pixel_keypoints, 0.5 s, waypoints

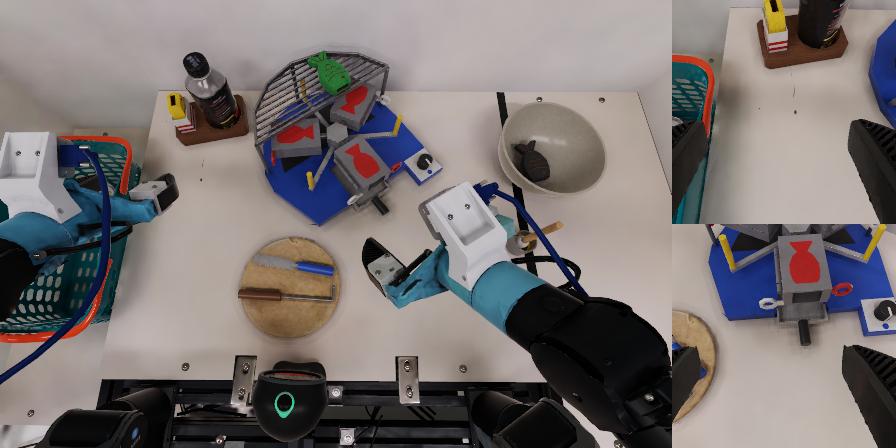R 97 7 432, -37 -36 86, 85 -50 15, 92. L -303 -60 461, 2 -49 87, 100 1 -2, 93. Camera 588, 0 -30 -95

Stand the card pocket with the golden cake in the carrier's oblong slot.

R632570500535539499602477501 L229501481333444489254442486
